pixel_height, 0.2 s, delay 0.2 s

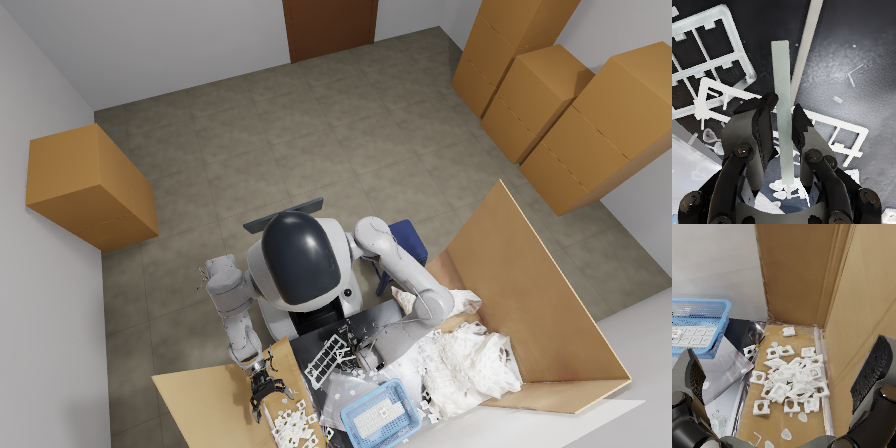R -196 1230 -66, 52 16 -84, -85 2 -53, 121. L 86 1430 177, -18 94 28, 83 -1 56, 11. Camera 1479, 0 89 47, 100 0 0

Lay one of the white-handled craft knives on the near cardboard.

R274420303488500493500 L341347050499477501489
